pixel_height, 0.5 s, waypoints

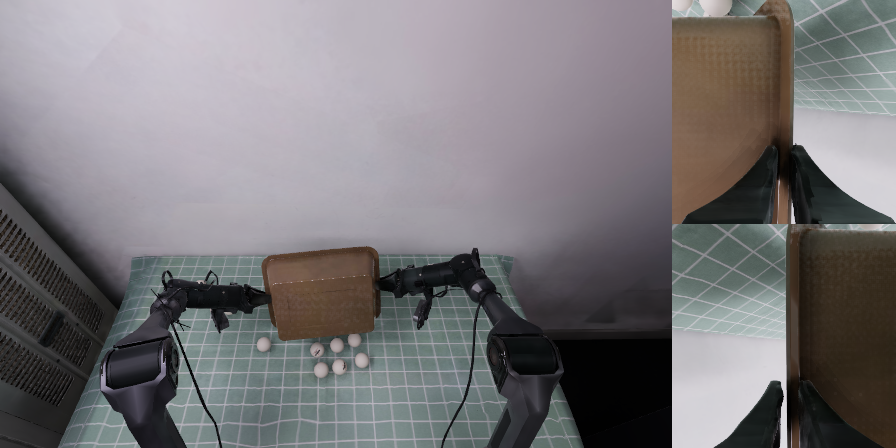R 140 762 492, -82 54 19, -44 -37 -82, 8. L -170 788 461, 82 51 28, -52 43 74, 8. Camera 950, 2 73 68, 100 -2 0

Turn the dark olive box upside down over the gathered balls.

R391327114426536510493 L275344098422467479494
